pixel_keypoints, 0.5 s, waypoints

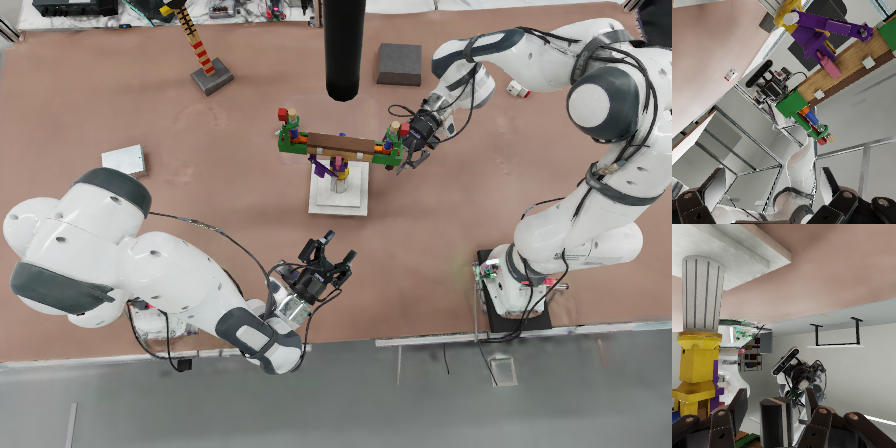R 152 -165 1049, -65 76 -1, 75 64 -16, 54. L 20 43 930, 62 -77 12, -60 -57 -55, 84. Camera 1164, 0 -29 -96

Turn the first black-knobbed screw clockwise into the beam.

R595389481549394501559432493 L478582500495508500520542500
